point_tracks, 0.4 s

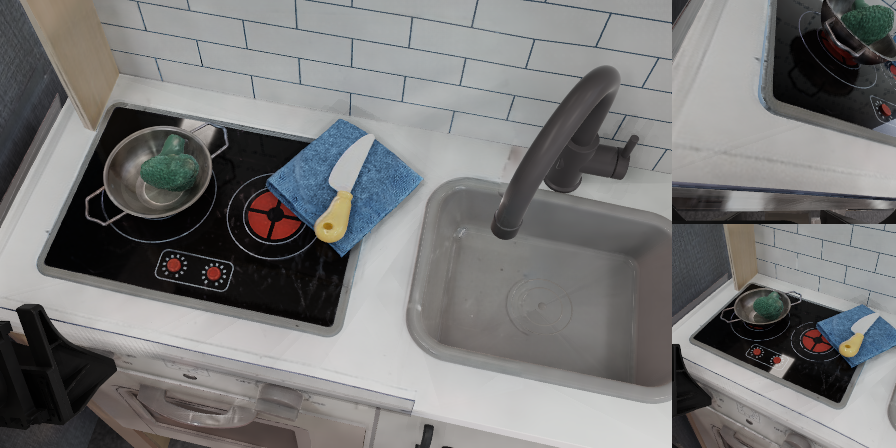R -236 134 675, 44 -35 83, 87 -5 -48, 63. Camera 597, 0 -48 -88
0: (-32.2, 447.0, 0.576)
1: (48.5, 367.0, 0.696)
2: (112.4, 371.5, 0.655)

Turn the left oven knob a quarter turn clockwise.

0: (-31.4, 448.6, 0.574)
1: (61.0, 369.1, 0.688)
2: (106.9, 370.8, 0.655)
